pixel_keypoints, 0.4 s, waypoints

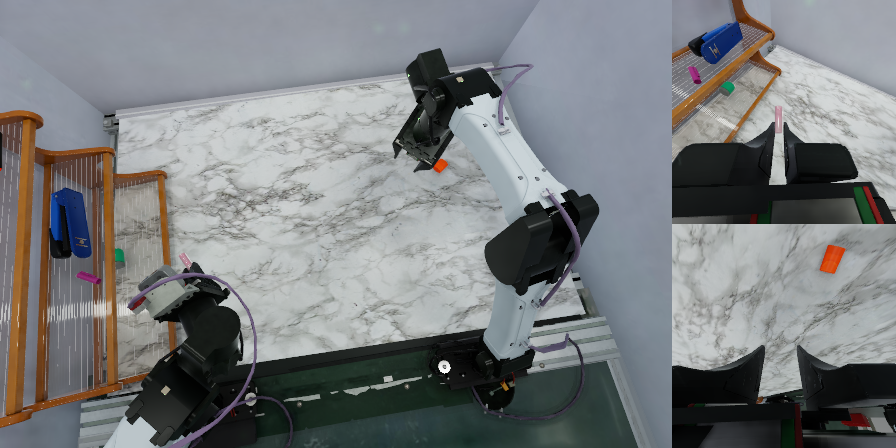R 163 -145 708, 1 8 100, 83 56 -5, 51. L -268 85 572, -57 -71 41, 79 -61 4, 11. Camera 766, 0 -27 -96

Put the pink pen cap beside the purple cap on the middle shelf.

R604367558577377550603407546 L356647497327571495318582492
